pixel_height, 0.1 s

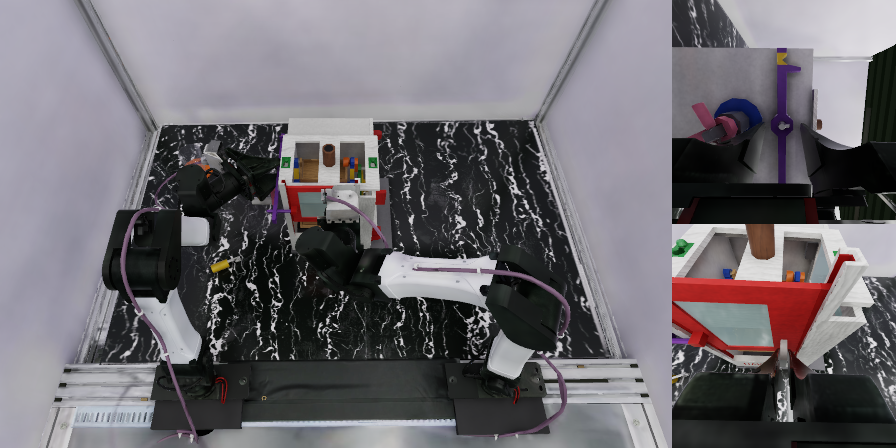R 1 776 480, 2 25 97, 100 -5 -1, 10. L -147 762 605, 74 -1 67, -1 -100 0, 53. Camera 959, -1 86 52, 100 1 0

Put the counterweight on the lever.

R342220183500500500490 L275169196500499500499
